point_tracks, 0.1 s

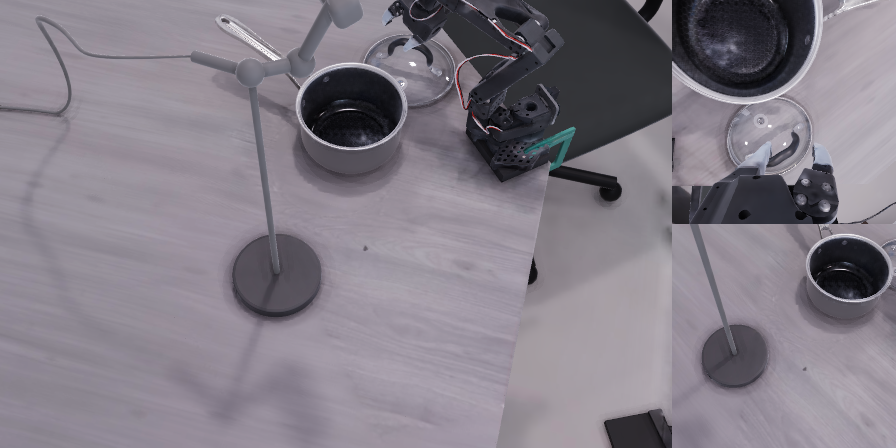R 94 -269 1186, -22 34 91, -63 -77 13, 38. Camera 990, 0 -51 -86
0: (428.4, -13.4, 1.076)
1: (414.5, 51.9, 1.182)
2: (388.5, 21.9, 1.190)

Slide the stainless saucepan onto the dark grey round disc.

0: (420.6, -12.4, 1.073)
1: (413.6, 52.0, 1.180)
2: (379.8, 29.5, 1.183)
